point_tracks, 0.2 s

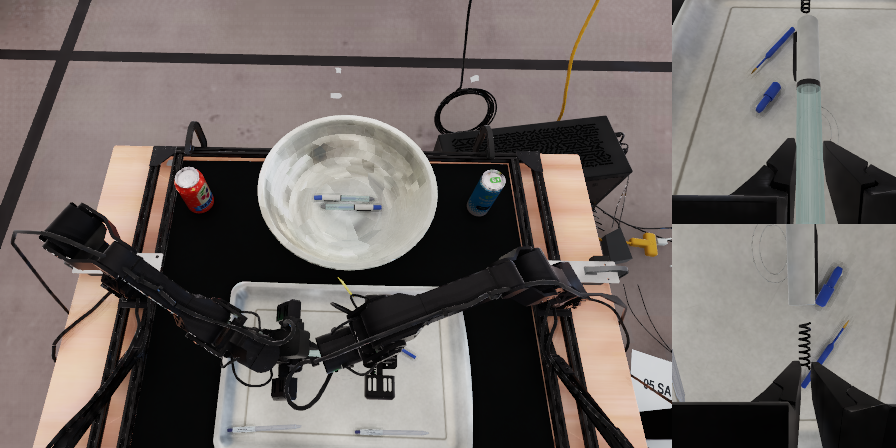R 80 242 889, 3 41 91, 3 -91 41, 5. L -36 253 915, 79 27 55, -2 91 -41, 13. Camera 1024, 0 -43 -90
0: (381.7, 339.9, 0.779)
1: (378.1, 358.5, 0.883)
2: (378.0, 344.8, 0.894)
10: (263.7, 346.0, 0.849)
11: (317.2, 362.3, 0.908)
12: (317.8, 344.8, 0.922)

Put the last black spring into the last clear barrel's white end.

0: (380.6, 340.6, 0.779)
1: (376.5, 357.7, 0.885)
2: (376.3, 346.9, 0.893)
10: (263.7, 346.0, 0.849)
11: (317.4, 358.8, 0.911)
12: (317.7, 348.3, 0.919)
